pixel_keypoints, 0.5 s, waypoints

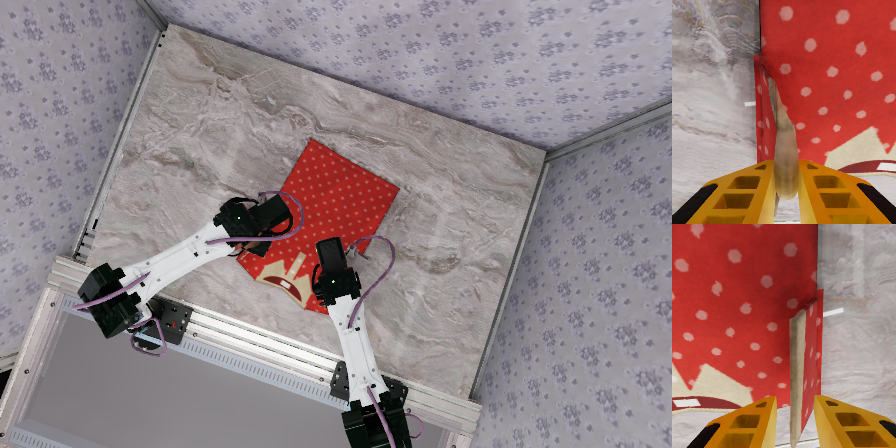R 0 162 916, -5 19 98, 84 53 -6, 22. L -206 41 917, -10 16 98, 90 44 2, 11. Camera 996, 0 -5 -100

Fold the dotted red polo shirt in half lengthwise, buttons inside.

R511597467497589472517610470 L418521498435537499414522499
